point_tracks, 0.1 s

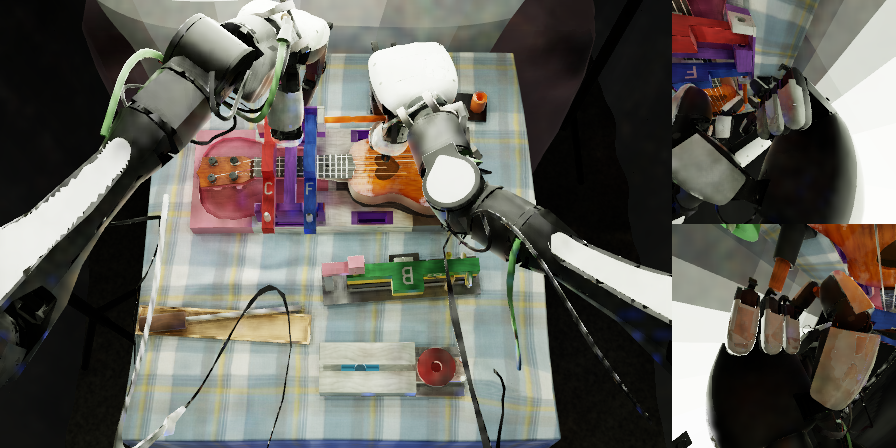R 52 -129 901, -61 16 77, -2 98 -21, 6, tips 41 90 67, 44 64 77, 26 79 3, 39 82 -12, 57 74 -22. L -47 -127 851, 31 66 68, 22 -75 63, 52, tips 21 -112 83, 23 -38 89, 19 -76 14, 35 -76 4, 52 -75 -7. Camera 869, -3 -34 -94
0: (449.2, 91.5, 0.808)
1: (378.2, 110.3, 0.903)
2: (378.1, 130.2, 0.898)
3: (0.041, 0.090, 0.067)
4: (0.044, 0.064, 0.077)
5: (0.026, 0.079, 0.003)
6: (0.039, 0.082, -0.012)
7: (0.057, 0.074, -0.022)
10: (255.8, 29.1, 0.769)
11: (303.3, 95.9, 0.873)
12: (287.5, 136.3, 0.828)
13: (0.021, -0.112, 0.083)
14: (0.023, -0.038, 0.089)
15: (0.019, -0.076, 0.014)
16: (0.035, -0.076, 0.004)
17: (0.052, -0.075, -0.007)

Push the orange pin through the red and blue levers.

0: (449.2, 91.5, 0.808)
1: (378.2, 112.6, 0.903)
2: (378.1, 127.9, 0.898)
10: (236.8, 53.4, 0.764)
11: (300.7, 104.6, 0.866)
12: (288.6, 150.0, 0.827)
13: (0.021, -0.111, 0.082)
